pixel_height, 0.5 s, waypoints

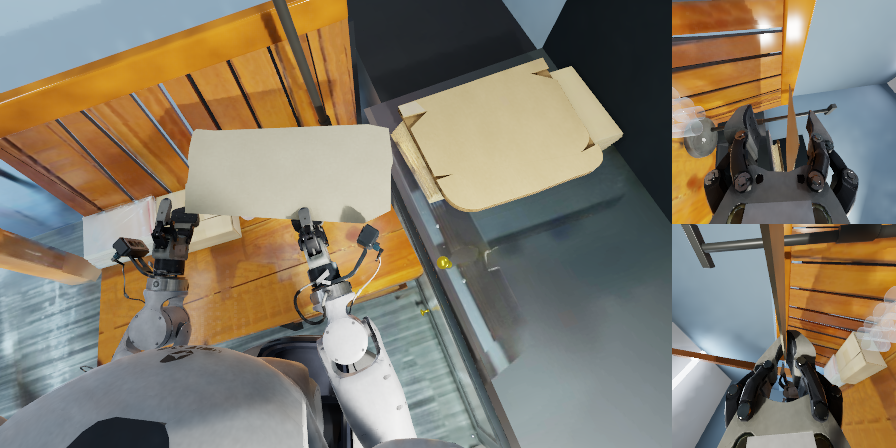R -137 632 265, -30 -17 94, -2 98 17, 2. L -409 645 297, 6 -20 98, -3 -98 -20, 66. Camera 989, -11 93 35, 99 12 0

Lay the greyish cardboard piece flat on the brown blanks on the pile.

R322220391496489502498 L150209374494509502505
